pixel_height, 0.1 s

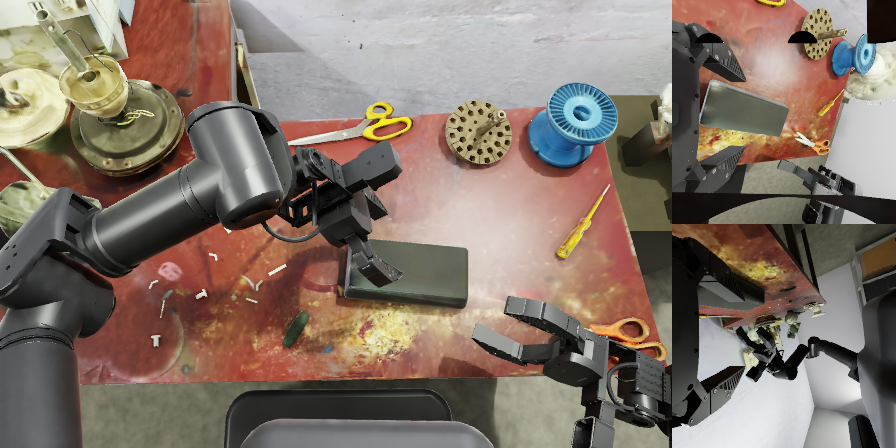R 209 687 102, -91 -5 42, 14 -97 20, 108. L 93 727 213, 57 82 -12, 14 -24 -96, 108. Camera 844, 0 94 33, 100 0 0

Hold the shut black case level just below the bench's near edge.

R466339147511490493500 L407258104512514507500
